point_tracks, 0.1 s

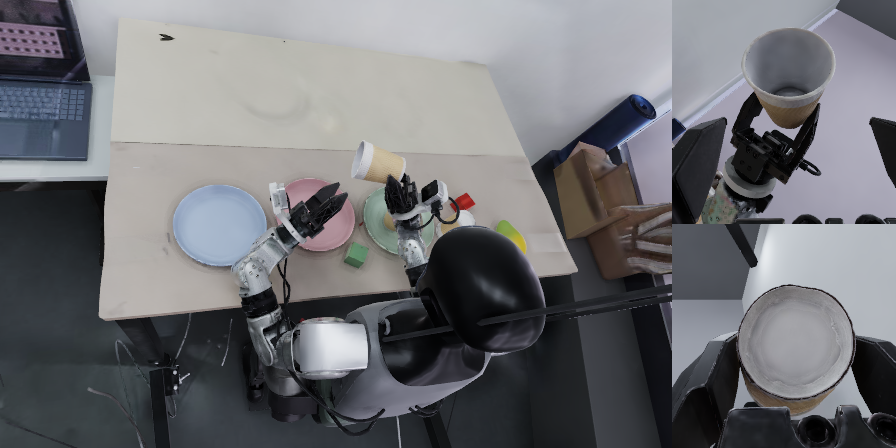R 97 -100 728, -34 -63 -70, 7 -76 65, 56. L 4 -58 720, 77 -64 -8, 15 29 -95, 82. Camera 806, 29 -44 -85
0: (403.9, 211.9, 0.812)
1: (390.0, 183.8, 0.703)
2: (389.1, 155.7, 0.752)
10: (287.6, 234.2, 0.729)
11: (342.7, 198.3, 0.671)
12: (334.1, 186.2, 0.768)

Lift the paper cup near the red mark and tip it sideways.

0: (400.6, 212.1, 0.806)
1: (386.0, 185.4, 0.697)
2: (384.5, 156.8, 0.744)
10: (287.6, 234.2, 0.729)
11: (342.7, 198.4, 0.671)
12: (334.1, 186.2, 0.768)
